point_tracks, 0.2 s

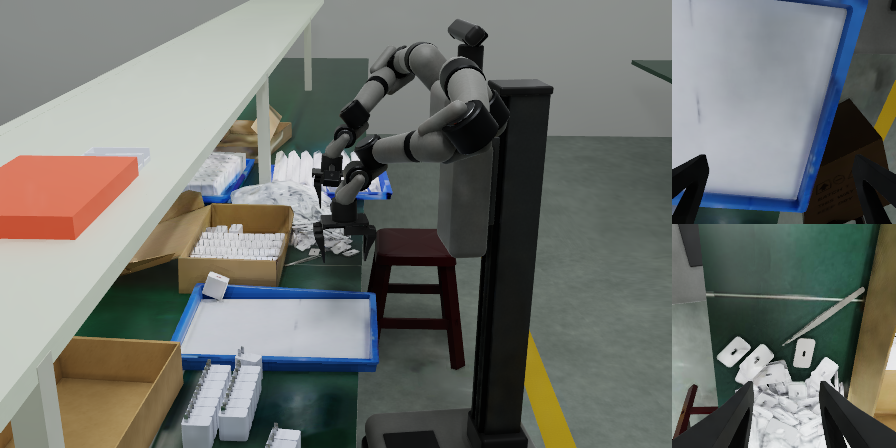R -19 -52 2098, -7 96 27, -100 -7 -3, 41. L 19 73 1758, 1 94 34, 99 -4 10, 89. Camera 835, 0 -94 -34
0: (332.0, 160.5, 2.066)
1: (340.1, 205.2, 2.099)
2: (317.6, 203.7, 2.097)
10: (344.3, 205.8, 1.718)
11: (368.5, 255.4, 1.763)
12: (320.2, 257.6, 1.752)

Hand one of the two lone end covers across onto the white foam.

0: (342.0, 164.7, 2.095)
1: (348.0, 209.9, 2.115)
2: (327.0, 207.3, 2.123)
10: (344.7, 205.5, 1.720)
11: (368.9, 255.1, 1.765)
12: (320.6, 257.3, 1.754)
